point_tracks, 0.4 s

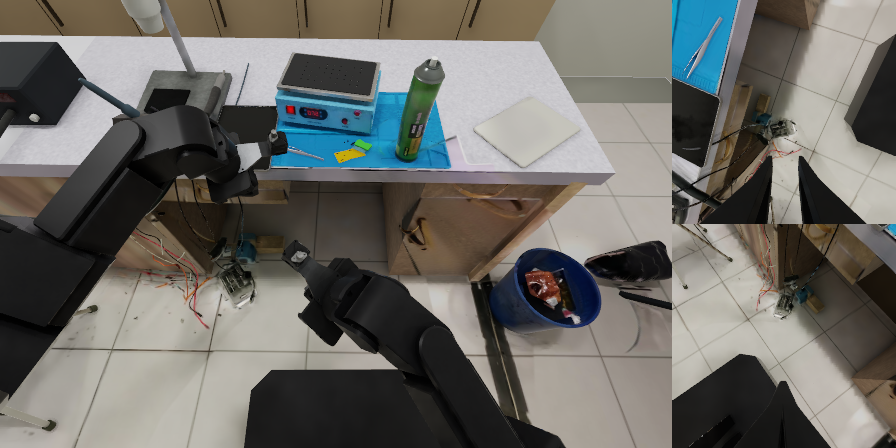R -40 108 475, -52 5 85, 59 -70 40, 0. L -154 -67 542, 19 24 95, 32 90 -29, 20. Base. Camera 587, 0 -50 -86
0: (353.7, 305.2, 0.372)
1: (306.8, 296.7, 0.471)
2: (314.7, 286.8, 0.479)
10: (212.3, 157.1, 0.428)
11: (253.6, 196.7, 0.536)
12: (248.3, 177.5, 0.548)
base: (0.000, 0.000, 0.000)

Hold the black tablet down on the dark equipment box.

0: (353.6, 305.2, 0.372)
1: (306.8, 296.7, 0.471)
2: (314.7, 286.8, 0.479)
10: (212.4, 157.2, 0.428)
11: (253.7, 196.6, 0.536)
12: (248.4, 177.6, 0.548)
base: (0.019, 0.006, 0.000)
